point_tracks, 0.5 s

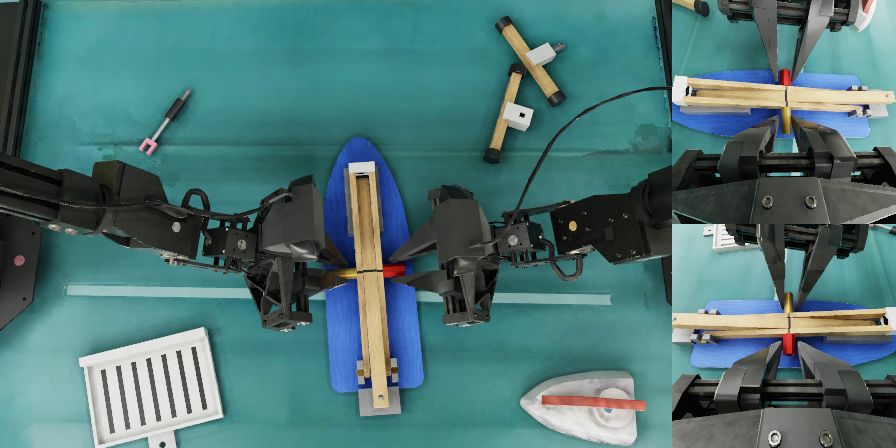R 74 53 783, -80 22 56, -7 -96 27, 14. L 2 56 782, 76 22 61, 6 91 -40, 12. Camera 799, -1 -27 -96
0: (493.8, 248.4, 0.716)
1: (400.3, 283.3, 0.778)
2: (397.4, 254.8, 0.788)
10: (252.4, 252.3, 0.708)
11: (338.8, 284.8, 0.775)
12: (337.1, 259.4, 0.788)

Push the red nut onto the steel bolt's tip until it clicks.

0: (492.2, 249.4, 0.715)
1: (399.0, 291.5, 0.775)
2: (394.7, 247.8, 0.789)
10: (252.2, 252.3, 0.708)
11: (338.3, 280.1, 0.778)
12: (337.2, 264.0, 0.786)
